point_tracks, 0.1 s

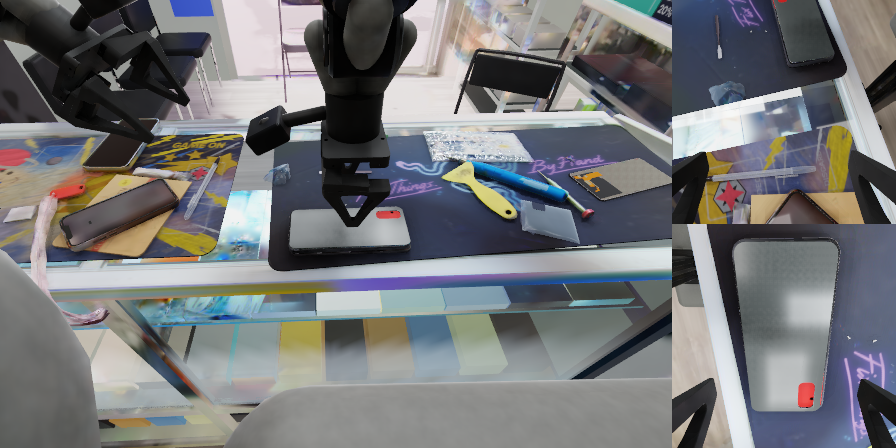R 17 -39 413, 0 68 73, -4 -73 68, 89. L -216 -137 415, 70 56 43, -16 72 -67, 88. Base. Camera 356, 0 -68 -73
0: (354.0, 101.2, 0.325)
1: (353.4, 224.9, 0.376)
2: (347.2, 166.1, 0.450)
10: (60.6, 36.8, 0.363)
11: (138.7, 137.8, 0.378)
12: (183.2, 94.3, 0.451)
base: (0.000, 0.000, 0.000)

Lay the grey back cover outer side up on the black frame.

done
